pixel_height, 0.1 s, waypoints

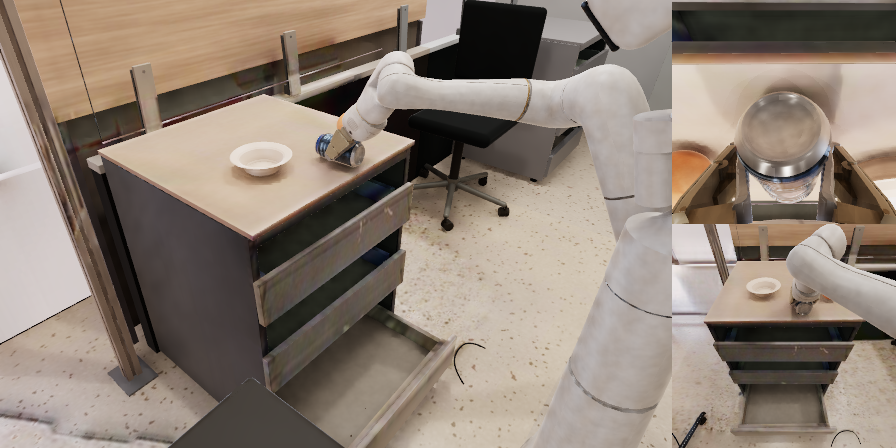R 17 510 1099, -44 82 37, -64 0 -77, 68. Camera 1313, 0 56 83, 100 0 0

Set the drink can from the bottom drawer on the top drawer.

R342151803500500500540
